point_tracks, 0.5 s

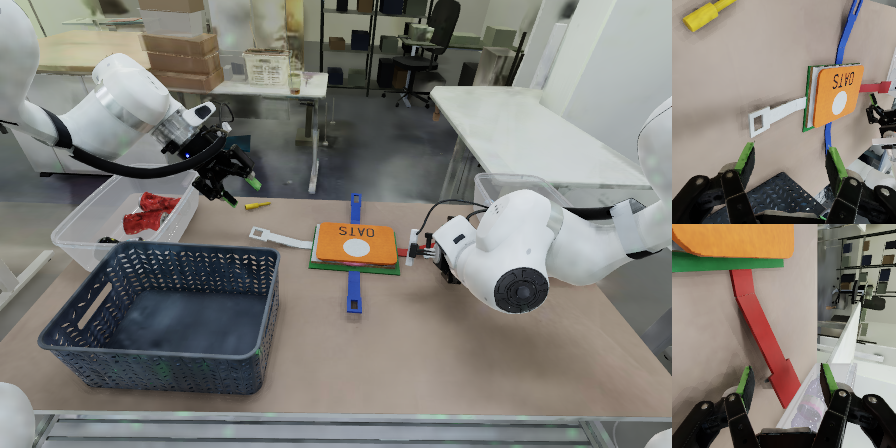R 256 44 783, 3 -13 99, 8 -99 -13, 70. L -205 -65 760, 63 64 44, 77 -47 -42, 70. Camera 555, 5 -79 -61
0: (462.6, 254.0, 0.664)
1: (442.4, 261.4, 0.789)
2: (447.1, 223.9, 0.777)
10: (204.2, 157.6, 0.707)
11: (259.8, 185.4, 0.741)
12: (233.8, 205.5, 0.779)

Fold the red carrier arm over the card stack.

0: (457.3, 241.4, 0.687)
1: (438.5, 250.4, 0.812)
2: (443.0, 213.9, 0.799)
10: (204.2, 157.6, 0.707)
11: (259.8, 185.4, 0.741)
12: (233.9, 205.5, 0.779)
